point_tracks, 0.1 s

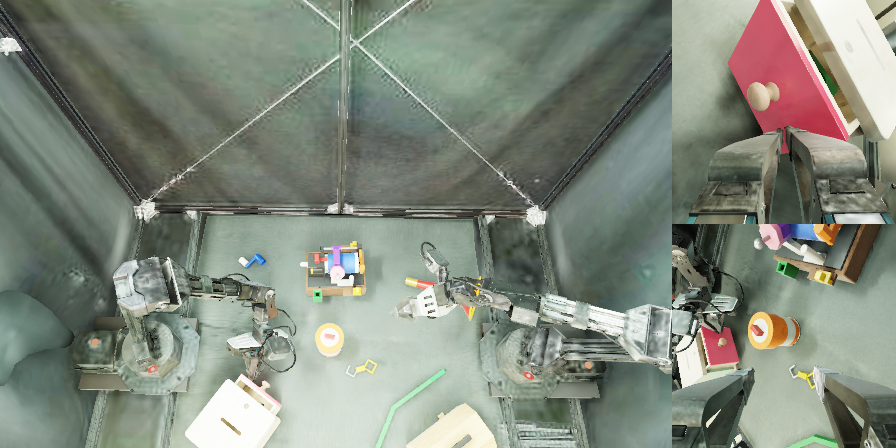R 151 201 1061, -71 28 65, 67 -2 74, 48. L -206 378 1138, -14 98 16, -77 0 -64, 0. Camera 1245, 1 -45 -89
0: (445.9, 301.8, 0.983)
1: (392.7, 313.1, 1.036)
2: (409.3, 308.4, 1.086)
10: (258.7, 330.8, 1.119)
11: (249.7, 377.0, 1.132)
12: (256.8, 375.3, 1.145)

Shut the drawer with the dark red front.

0: (446.0, 301.9, 0.983)
1: (392.7, 313.1, 1.036)
2: (409.2, 308.4, 1.086)
10: (254.3, 337.0, 1.115)
11: (245.1, 383.5, 1.127)
12: (252.3, 381.8, 1.140)
